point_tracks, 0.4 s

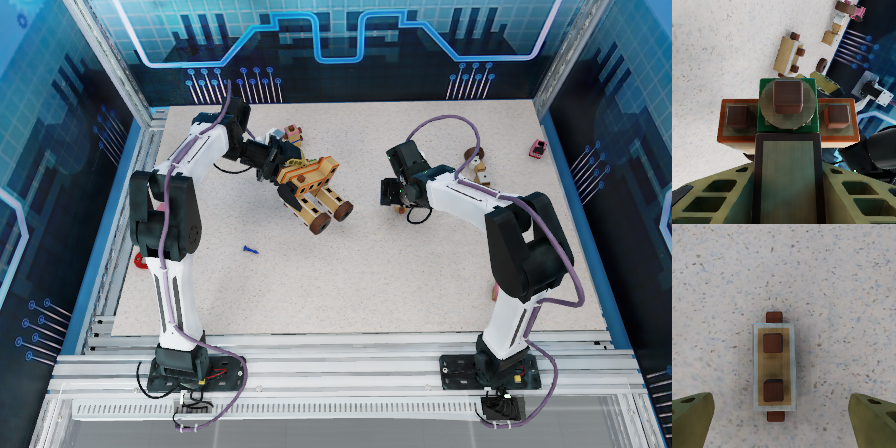R 171 -72 1031, 3 -2 100, 100 3 -3, 75. L -81 -123 965, 88 26 39, 45 -69 -57, 31. Camera 933, -2 -49 -87
0: (413.4, 191.8, 0.911)
1: (386.3, 193.9, 1.032)
2: (425.5, 195.0, 1.030)
10: (249.9, 152.9, 0.918)
11: (305.1, 161.4, 0.950)
12: (296.0, 178.4, 0.979)

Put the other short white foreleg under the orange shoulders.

0: (413.1, 192.7, 0.924)
1: (386.4, 195.0, 1.045)
2: (425.1, 196.1, 1.043)
10: (250.1, 155.6, 0.916)
11: (304.8, 165.9, 0.944)
12: (298.8, 179.2, 0.965)
